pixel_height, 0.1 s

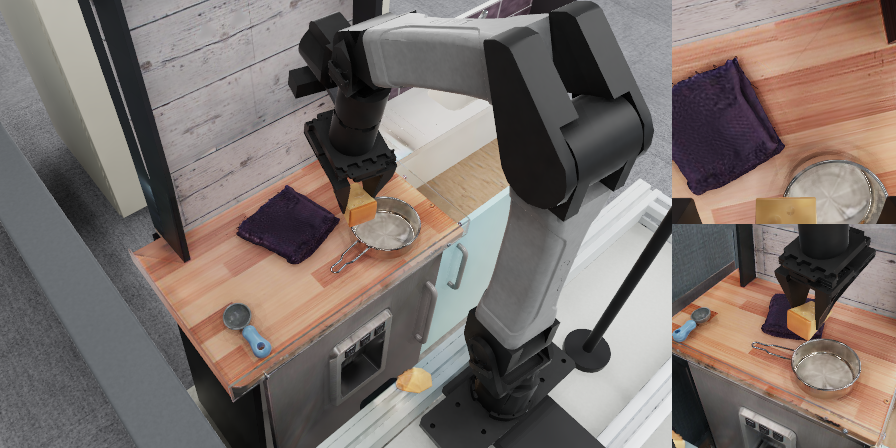R 27 620 548, -13 97 20, 90 3 43, 33. Camera 706, 0 77 64, 100 0 0

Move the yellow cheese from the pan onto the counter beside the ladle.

R334217083523500511489
